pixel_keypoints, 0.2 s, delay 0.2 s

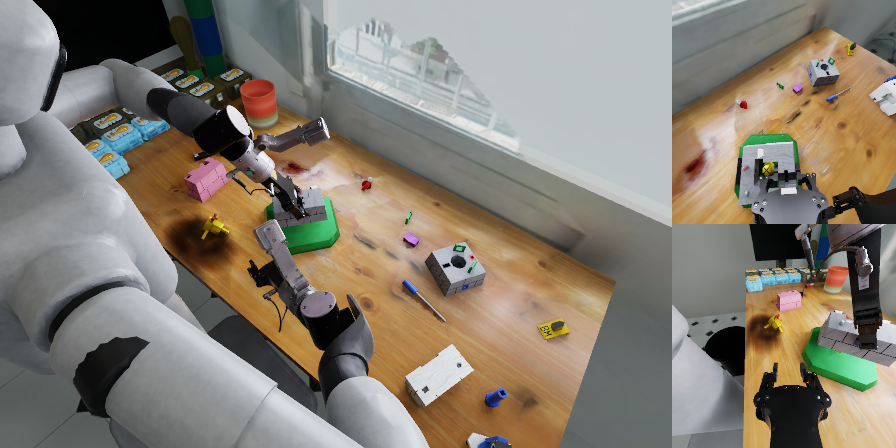R -156 79 773, -54 -31 78, 81 -46 37, 42. L -79 -41 811, 49 46 74, 20 76 -61, 32. Camera 735, 0 -62 -78

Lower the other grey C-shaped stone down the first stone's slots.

R453591500415566498442543502 L434433511467481523466471499
